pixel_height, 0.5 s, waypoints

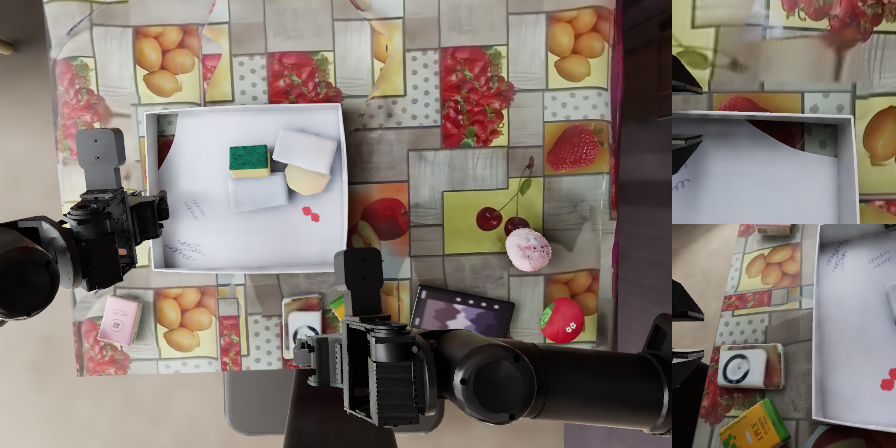R -23 718 -250, -40 90 -19, 92 40 -5, 22. L -274 838 -58, 0 98 18, 100 -1 3, 30. Camera 875, 1 99 -11, 100 -1 0

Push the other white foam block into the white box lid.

R313348158500500500499 L134213107500500500501
